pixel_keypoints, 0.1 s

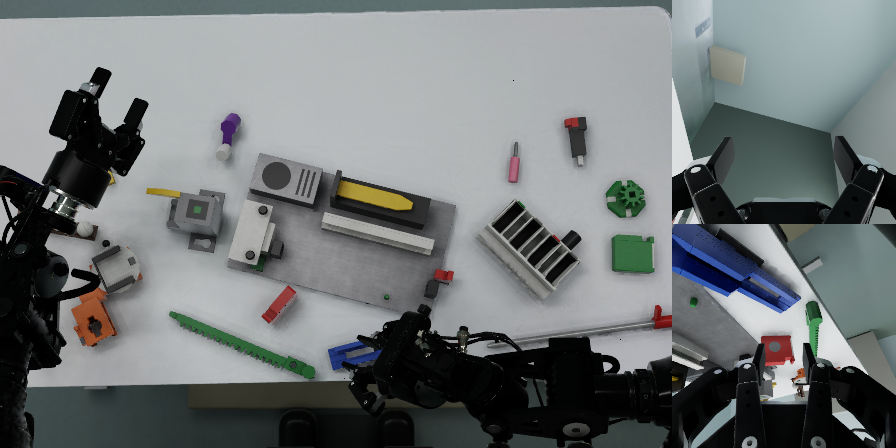R 31 180 1126, -55 -5 84, -52 81 -29, 40. L -274 -181 1063, 40 -90 15, -29 -28 -92, 88. Camera 1243, 0 -21 -98

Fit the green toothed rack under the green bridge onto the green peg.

R547744493508692495491746500
